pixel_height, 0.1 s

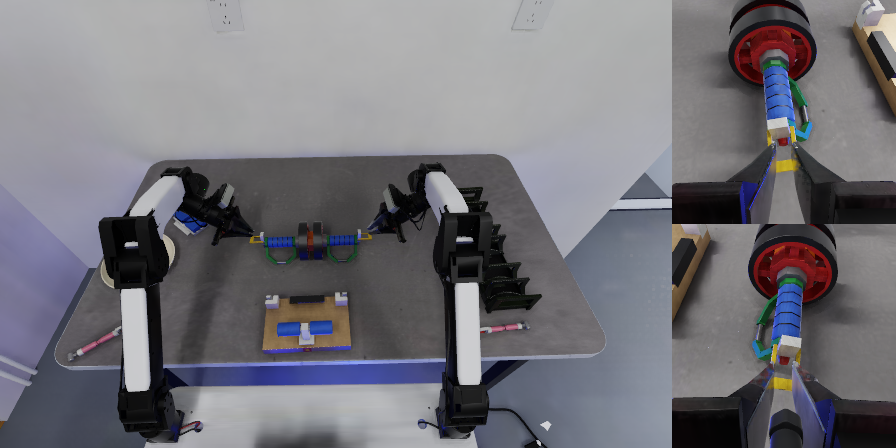R 100 718 584, -76 64 -9, -12 0 99, 11. L -242 717 574, 77 64 -5, -7 0 -100, 11. Camera 815, 0 76 64, 100 0 0

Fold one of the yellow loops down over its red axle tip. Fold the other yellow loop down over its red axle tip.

R371230095492507508499 L249232096494492493499
